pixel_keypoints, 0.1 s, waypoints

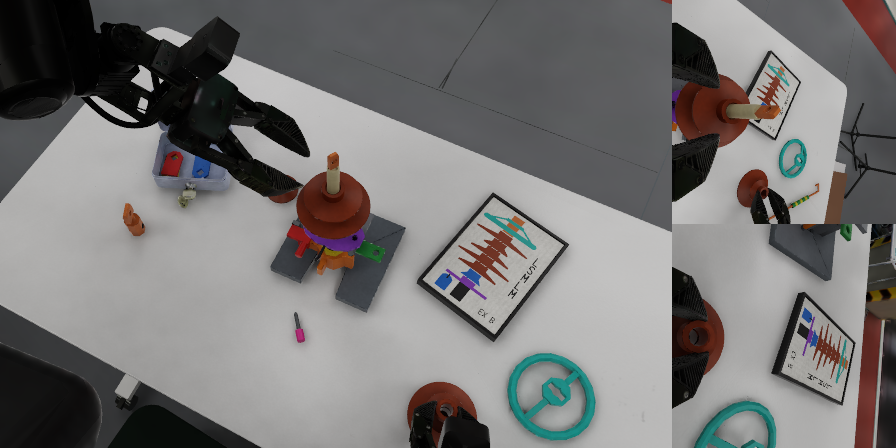R 152 257 888, 19 -36 91, 97 22 -11, 30. L -45 -68 807, 76 41 50, -17 87 -46, 44. Camera 954, 0 -46 -89

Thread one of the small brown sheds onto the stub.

R608864483598770484624780486 L367355512443459510454392512
